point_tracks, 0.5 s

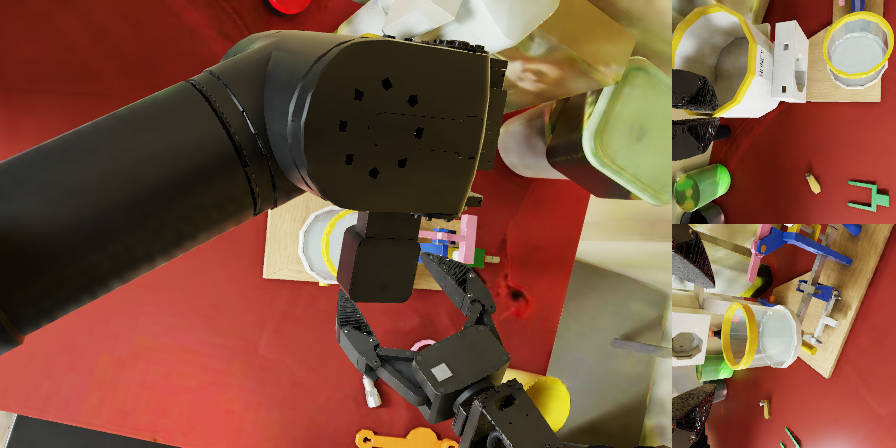R 43 43 741, -48 -66 57, -88 34 -34, 92. L -16 -121 652, -32 -25 91, -94 -7 -35, 4. Camera 868, 37 -1 -93
0: (445.9, 358.5, 0.672)
1: (425.0, 247.7, 0.760)
2: (329.8, 287.5, 0.722)
10: (367.2, 100.2, 0.542)
11: (305.5, 86.1, 0.648)
12: (331.3, 89.7, 0.656)

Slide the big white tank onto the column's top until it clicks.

0: (446.0, 358.5, 0.672)
1: (425.0, 247.6, 0.760)
2: (329.6, 287.6, 0.721)
10: (372.8, 100.3, 0.544)
11: (312.9, 87.0, 0.650)
12: (334.0, 89.9, 0.657)
